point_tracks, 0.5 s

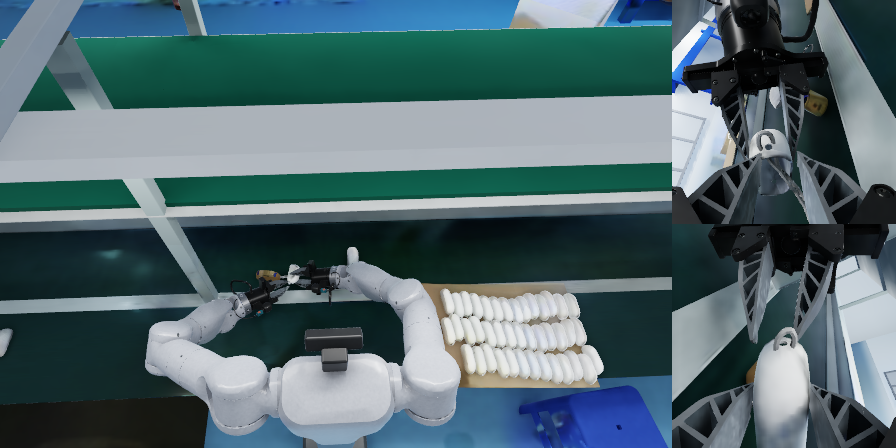R -155 194 1453, -95 3 32, -19 -85 -50, 30. L -181 216 1435, 80 -34 50, 4 85 52, 23. Camera 1390, 0 -55 -83
0: (324.3, 277.9, 1.415)
1: (295.1, 282.8, 1.465)
2: (291.7, 272.0, 1.440)
10: (255.5, 298.4, 1.376)
11: (286.2, 288.7, 1.447)
12: (284.9, 279.3, 1.424)

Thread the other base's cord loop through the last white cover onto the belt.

0: (325.6, 277.7, 1.418)
1: (296.1, 280.9, 1.467)
2: (293.6, 273.2, 1.449)
10: (259.8, 298.0, 1.369)
11: (290.8, 288.6, 1.439)
12: (289.2, 278.3, 1.414)
